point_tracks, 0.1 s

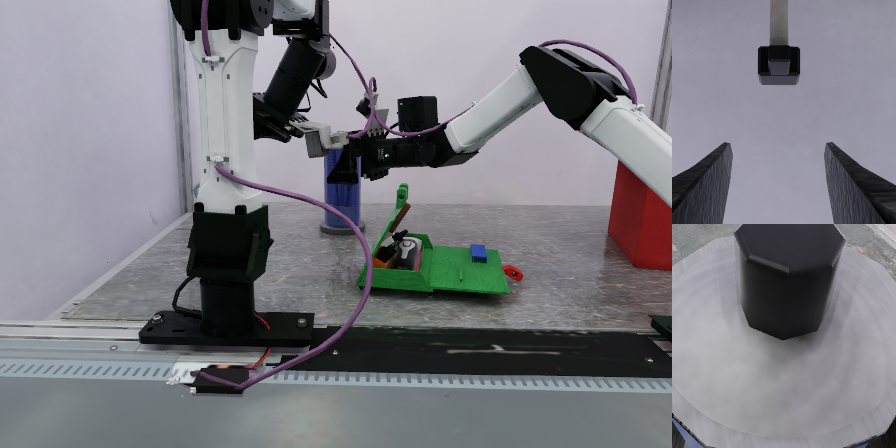R 14 -106 1056, -82 -3 58, 57 -22 79, 76. L -165 -138 850, -49 80 36, -25 26 -93, 43. Camera 300, 0 -96 -26
0: (393.3, 171.4, 0.987)
1: (329.3, 176.7, 1.018)
2: (355.0, 170.2, 1.095)
10: (269.0, 77.2, 0.807)
11: (229.0, 143.8, 0.820)
12: (245.4, 139.6, 0.879)

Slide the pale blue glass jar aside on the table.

0: (406.8, 163.4, 0.973)
1: (347.5, 166.6, 1.022)
2: (362.1, 163.3, 1.064)
10: (268.8, 77.2, 0.807)
11: (228.9, 143.7, 0.820)
12: (245.3, 139.5, 0.879)
